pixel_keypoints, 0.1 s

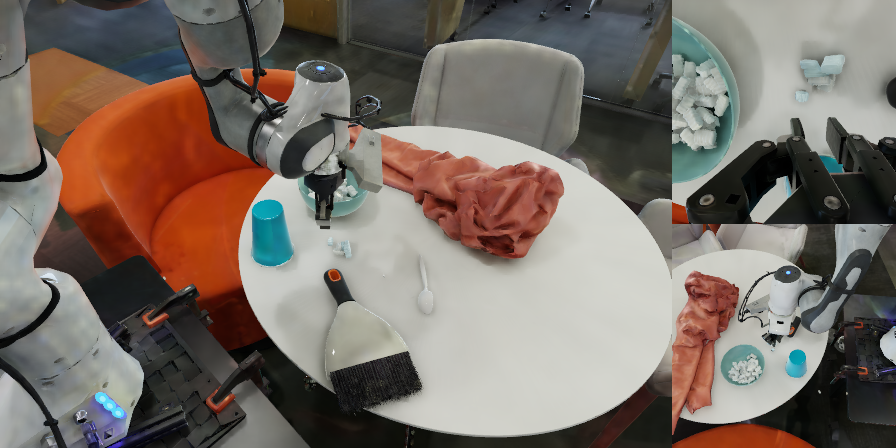R -21 -10 933, 1 62 79, -4 79 -61, 26. Camera 701, -1 -74 -67

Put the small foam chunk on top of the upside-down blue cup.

R491449530492493528491522525
